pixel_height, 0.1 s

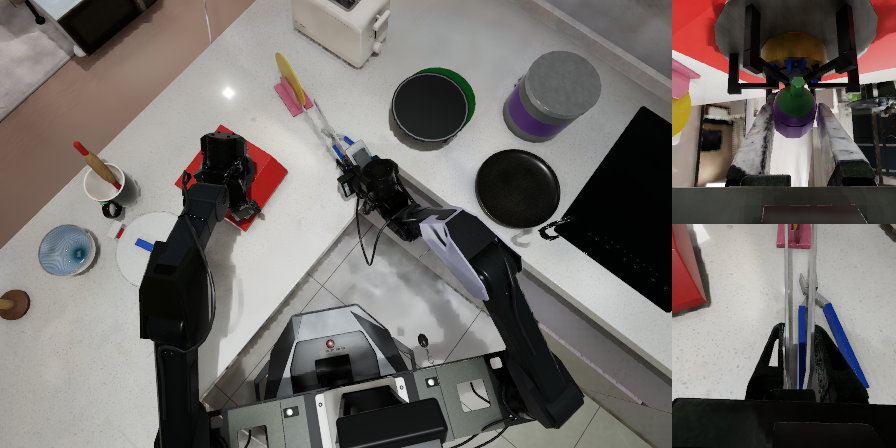R 22 867 355, -47 48 73, 84 1 54, 24. L -250 813 327, -30 76 58, -89 0 -46, 36. Camera 933, 0 97 23, 100 0 0

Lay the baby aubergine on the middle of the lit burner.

R346161066500500500496 L221165114501500500486
